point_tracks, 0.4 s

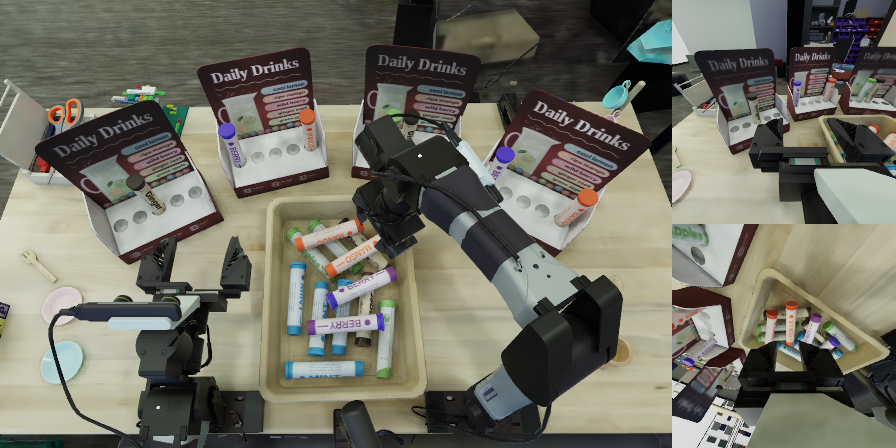R 65 16 762, -15 31 94, 52 83 -19, 44. L -235 33 724, 0 -89 46, 100 -1 0, 93. Camera 844, -2 -43 -90
0: (389.0, 210.3, 0.650)
1: (361.8, 218.3, 0.768)
2: (380.7, 247.5, 0.756)
10: (190.3, 310.9, 0.669)
11: (233.6, 242.9, 0.724)
12: (168.7, 243.3, 0.724)

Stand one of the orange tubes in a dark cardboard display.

0: (389.2, 213.5, 0.664)
1: (363.8, 223.0, 0.783)
2: (382.1, 251.4, 0.768)
